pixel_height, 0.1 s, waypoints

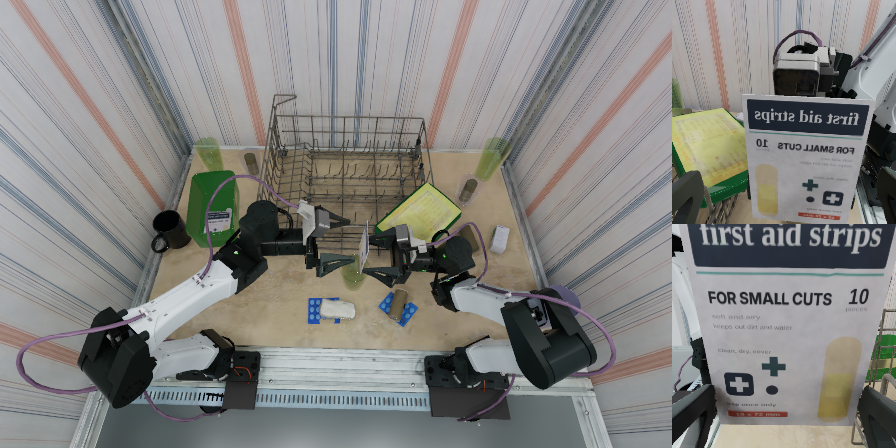R 67 700 361, -99 -11 2, 2 2 100, 74. L 22 647 369, 99 10 8, 8 -6 -100, 90. Camera 952, 0 84 54, 100 0 0

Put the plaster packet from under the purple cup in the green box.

R367256252500500500495 L349239318505503494501
